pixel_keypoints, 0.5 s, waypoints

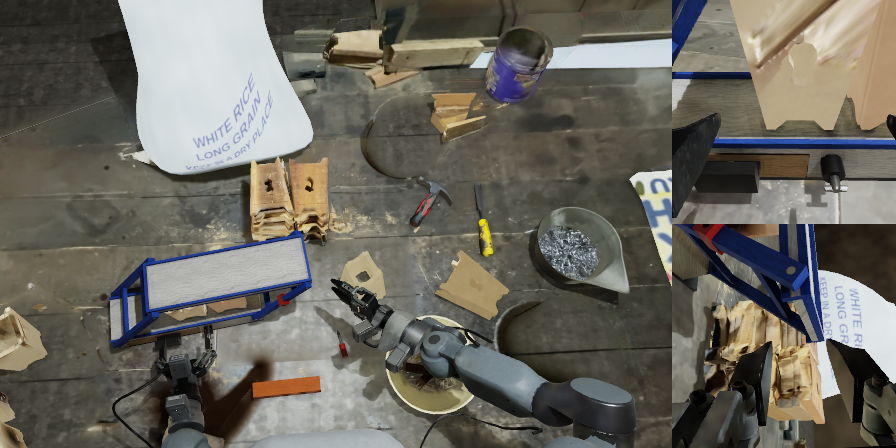R -2 148 1320, -79 -47 41, -5 -61 -79, 36. L -367 272 1357, -19 -69 70, 98 -18 9, 96. Camera 1494, 1 -43 -90

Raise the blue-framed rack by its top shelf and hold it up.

R529613527487579510487569511 L351731500376659500325673500
